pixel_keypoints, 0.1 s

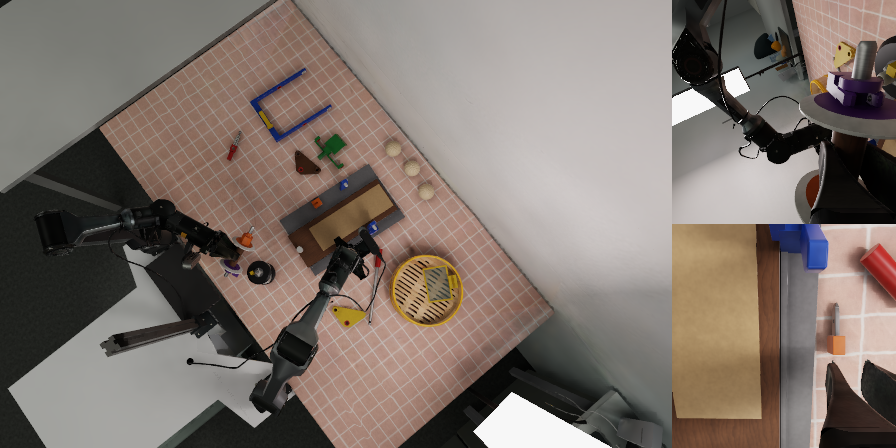R 51 104 1338, 11 7 99, 56 82 -12, 19. L -278 85 1190, 86 50 11, 4 -28 96, 20. Camera 1400, 0 -14 -99

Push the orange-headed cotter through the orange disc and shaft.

R513551502514544501519556502 L362514500401544492399548508
